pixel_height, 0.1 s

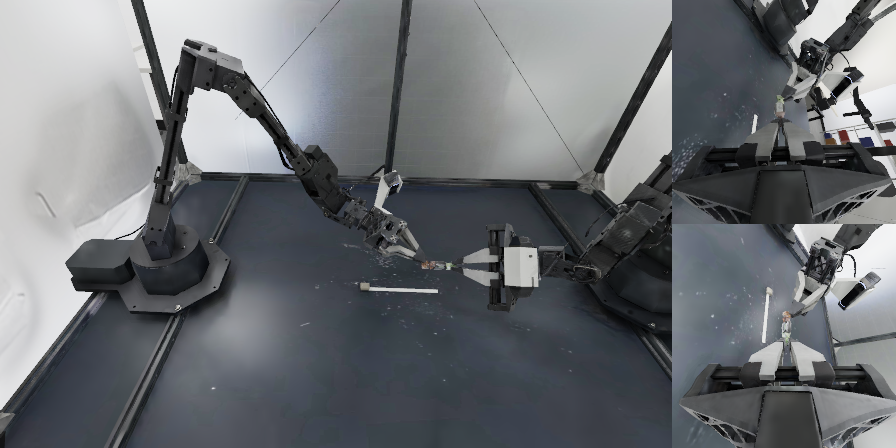R 238 472 481, -79 41 45, 2 -73 69, 5. L 164 471 496, 84 32 -44, -1 -79 -61, 2. Camera 552, 0 61 79, 100 0 0

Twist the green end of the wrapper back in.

R459267078478499502495 L419262078521500499498
